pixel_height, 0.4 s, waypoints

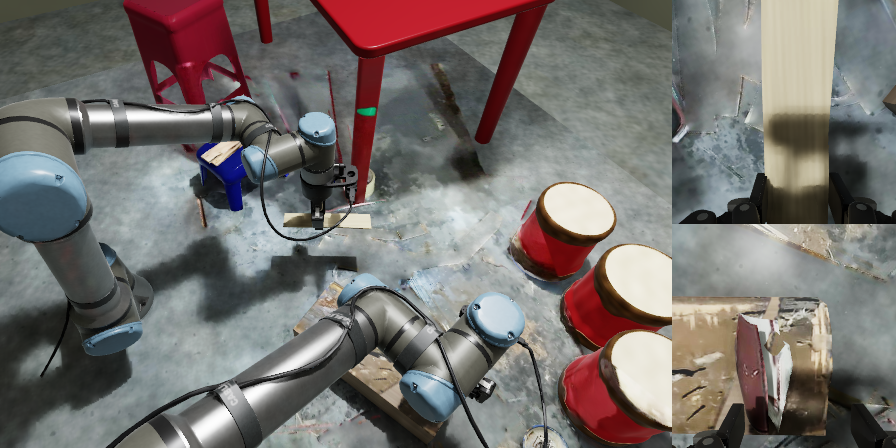R 218 846 230, 0 100 0, 80 0 -60, 76. L -44 857 641, 0 100 -1, -1 -1 -100, 44. Camera 1034, 0 81 59, 100 0 0

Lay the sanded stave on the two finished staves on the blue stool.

R445381188500500500499 L274162188500446500459
